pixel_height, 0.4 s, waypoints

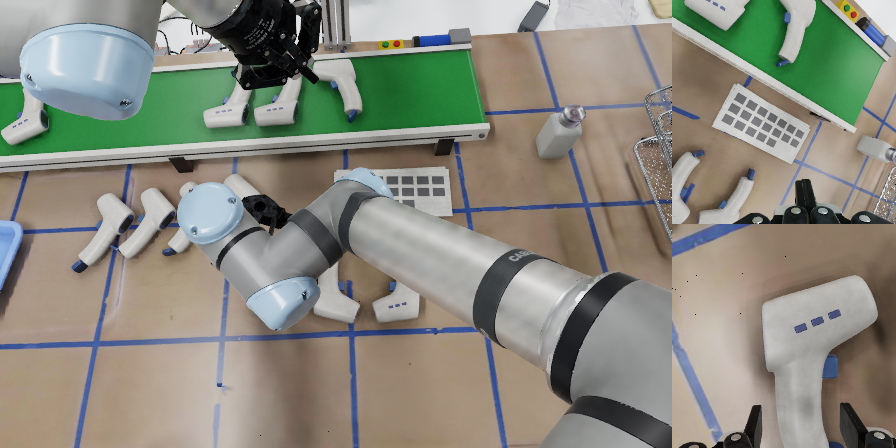R -176 763 219, 0 100 0, 95 0 -31, 57. L -58 427 400, 41 89 21, 76 -45 47, 1. Camera 815, -5 91 40, 100 5 0

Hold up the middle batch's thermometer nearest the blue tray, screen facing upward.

R267288017500500500499 L309073387500500500499
